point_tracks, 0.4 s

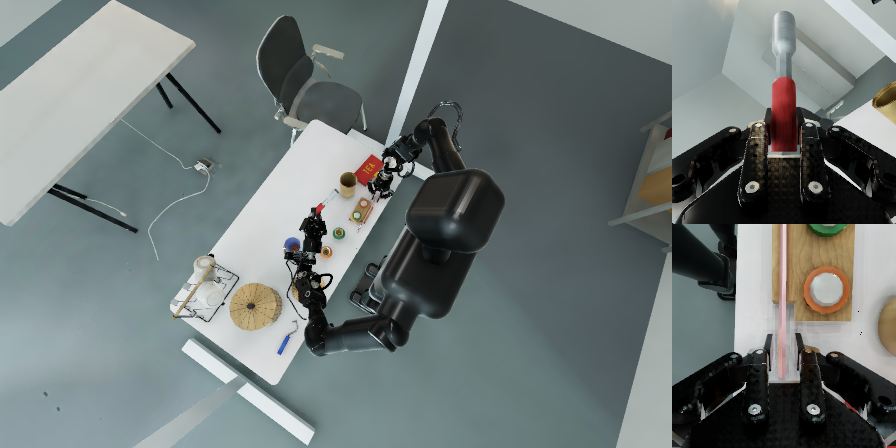R 200 -128 1367, -16 57 81, -87 -46 15, 25. L -78 -50 1063, 10 -99 10, 62 14 78, 26. Camera 1297, 0 -30 -95
0: (383.0, 182.0, 1.270)
1: (380.0, 200.5, 1.363)
2: (371.9, 196.5, 1.370)
10: (312.8, 241.8, 1.051)
11: (319.9, 212.2, 1.081)
12: (312.0, 210.1, 1.045)

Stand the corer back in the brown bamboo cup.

0: (383.8, 180.4, 1.258)
1: (380.9, 199.3, 1.352)
2: (371.9, 194.8, 1.359)
10: (313.1, 241.9, 1.051)
11: (318.5, 211.8, 1.073)
12: (314.0, 210.6, 1.053)
